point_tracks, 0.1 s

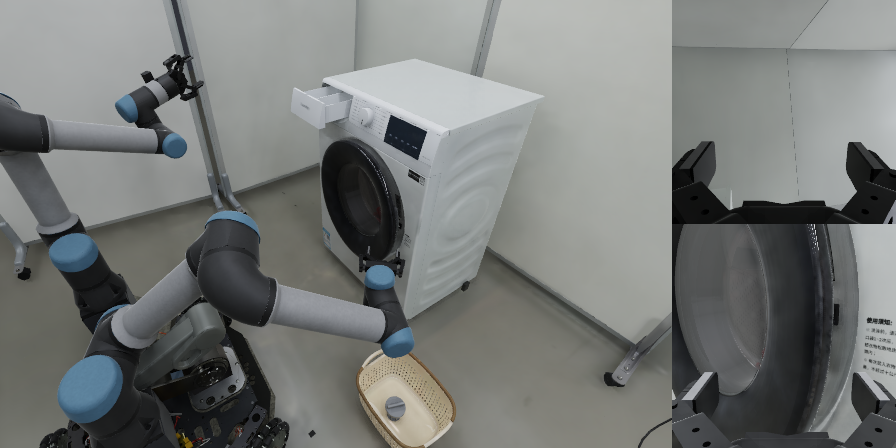R 157 90 1155, 18 -62 76, 98 11 -14, 85. L -501 -550 1236, 58 -66 48, -12 -65 -75, 84. Camera 1245, 0 -78 -63
0: (379.8, 277.6, 1.064)
1: (367.3, 249.1, 1.162)
2: (398.7, 253.0, 1.148)
10: (168.8, 86.0, 1.179)
11: (189.6, 55.5, 1.197)
12: (202.0, 84.1, 1.275)

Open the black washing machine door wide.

0: (381.5, 268.9, 1.092)
1: (369.1, 241.8, 1.191)
2: (399.9, 245.5, 1.175)
10: (168.8, 86.0, 1.178)
11: (189.5, 55.5, 1.197)
12: (201.9, 84.1, 1.275)
